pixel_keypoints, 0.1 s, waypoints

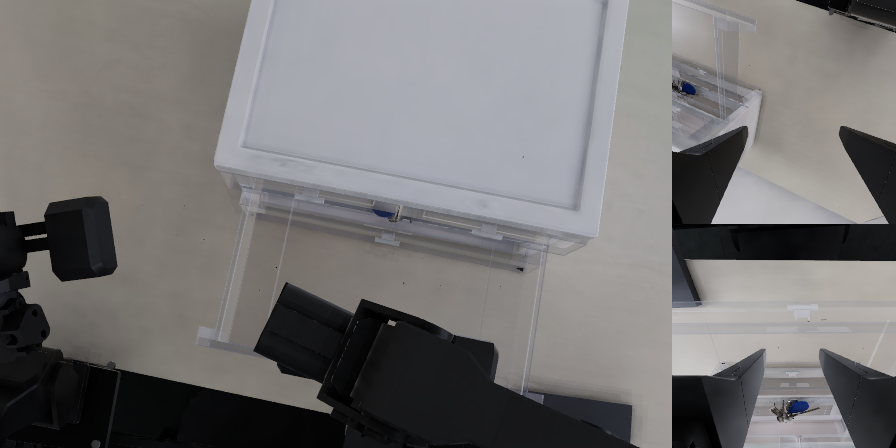R 46 120 716, 2 5 100, -98 -19 3, 48. L -247 16 656, 26 -6 96, -95 13 27, 86. Camera 869, 0 -19 -98

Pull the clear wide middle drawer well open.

R553732505581709504513688504 L132545499176536499276513499
